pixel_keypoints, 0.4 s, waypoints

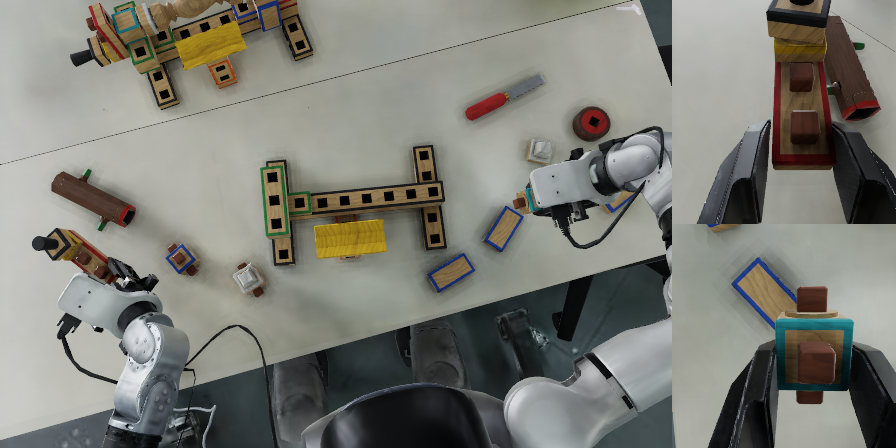R 279 -34 777, -44 21 87, -22 -97 13, 31. L -316 64 760, -62 -47 62, 59 -81 -3, 31. Camera 834, 0 -17 -99

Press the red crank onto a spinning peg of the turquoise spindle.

R654374521578429487573409478 L364637445355506429345517438
